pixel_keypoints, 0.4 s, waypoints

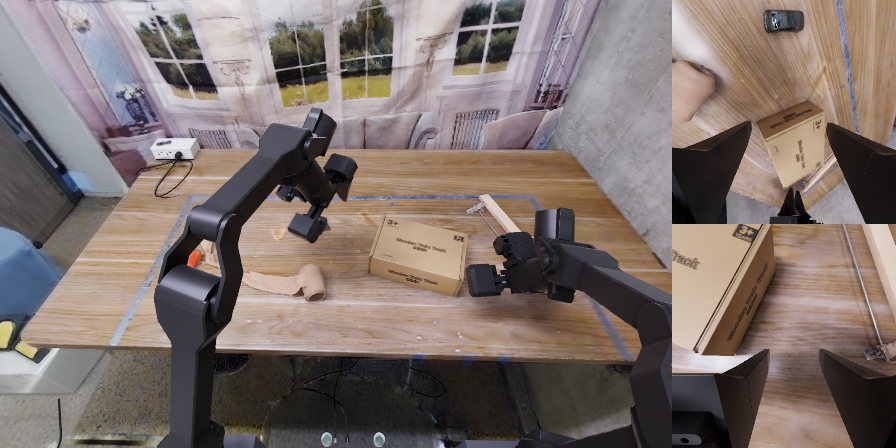R 350 124 690, -1 25 97, 100 -6 2, 46. L -1 -25 699, 33 41 85, 48 -85 22, 71. Camera 653, -2 -69 -72

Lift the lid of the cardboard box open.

R652628465613611479642612473 L497446581527456564523514540
